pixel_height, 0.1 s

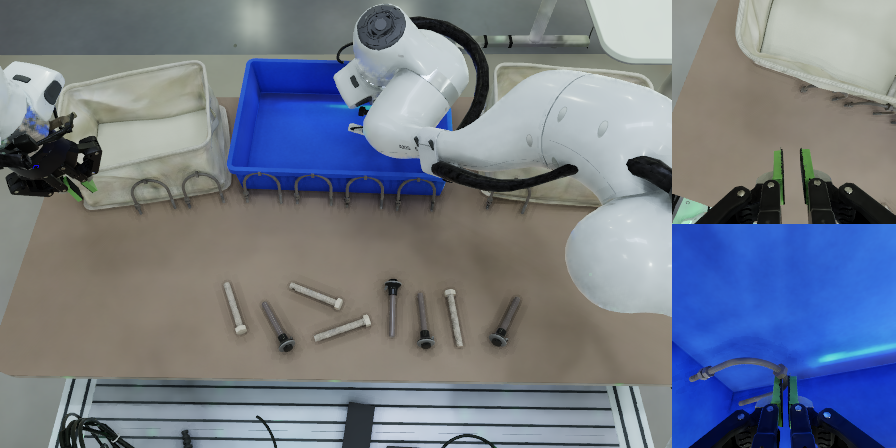R 96 808 740, 12 91 40, -95 -2 33, 7. L -403 665 448, 0 98 20, 88 -9 46, 17. Camera 853, -2 87 49, 100 2 0

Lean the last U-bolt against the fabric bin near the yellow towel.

R393093088509516501493 L081186188
